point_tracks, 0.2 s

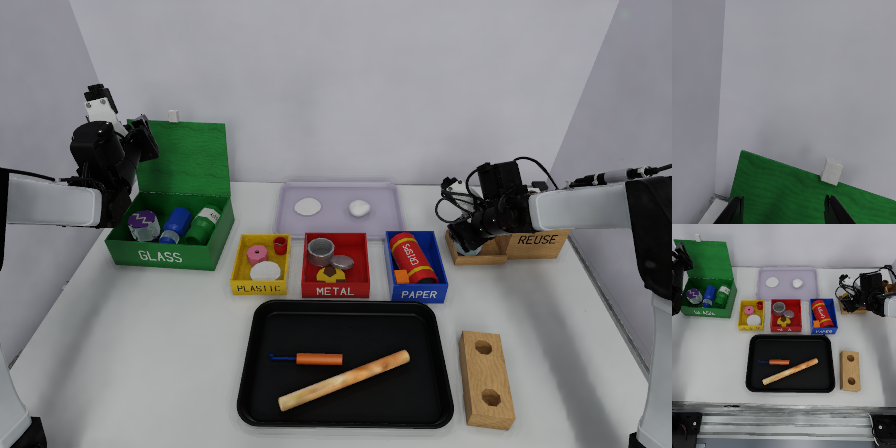R 277 8 904, -11 10 99, -82 55 -15, 60. L -397 -194 820, -17 -70 69, 97 -24 0, 47. Camera 677, 1 -75 -66
0: (491.5, 221.4, 0.786)
1: (479.5, 217.3, 0.910)
2: (450.5, 238.1, 0.898)
10: (120.6, 161.1, 0.736)
11: (148.5, 120.1, 0.820)
12: (115.1, 128.4, 0.820)

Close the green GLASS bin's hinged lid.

0: (491.2, 218.9, 0.786)
1: (474.5, 218.5, 0.907)
2: (459.6, 228.6, 0.904)
10: (137.0, 170.8, 0.778)
11: (169.2, 120.2, 0.830)
12: (136.5, 119.2, 0.832)
